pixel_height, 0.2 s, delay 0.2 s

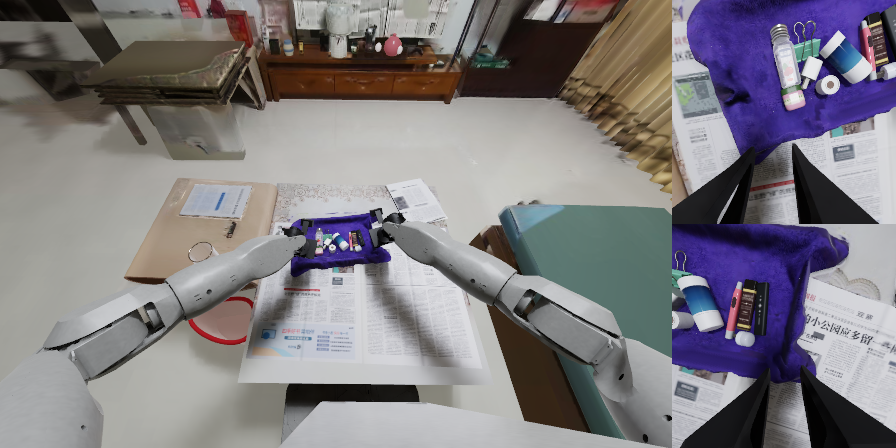R 166 812 477, -11 94 31, 95 1 31, 31. L -112 807 426, 9 94 33, 98 -2 -21, 37. Base. Camera 915, 0 83 56, 100 0 0

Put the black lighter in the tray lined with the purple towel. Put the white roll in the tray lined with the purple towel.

R391243113503498500501 L285256110501516503501 B500500500
